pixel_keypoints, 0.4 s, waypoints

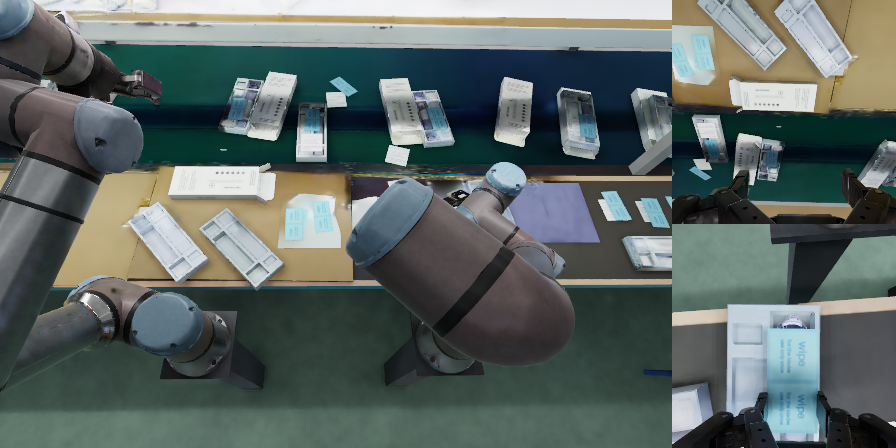R 344 56 1004, -3 49 87, -100 -8 1, 50. L -391 -240 689, -3 -2 100, -100 3 -3, 88. Camera 930, 2 -49 -87

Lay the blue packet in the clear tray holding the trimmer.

R636499503632531503611529503
